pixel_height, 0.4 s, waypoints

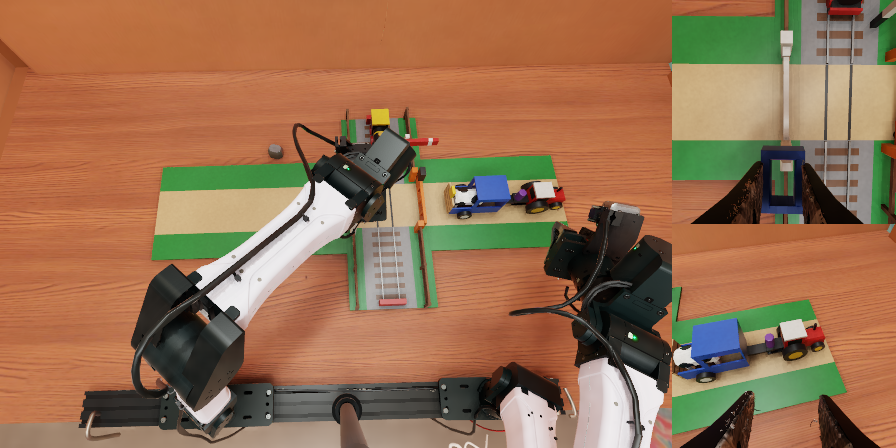R 386 612 207, 18 58 79, 97 0 -22, 37. L 30 664 280, 1 93 36, 100 -2 3, 25. Camera 795, 0 94 34, 100 0 0

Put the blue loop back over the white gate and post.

R571232183500500500499 L354208115497499502490
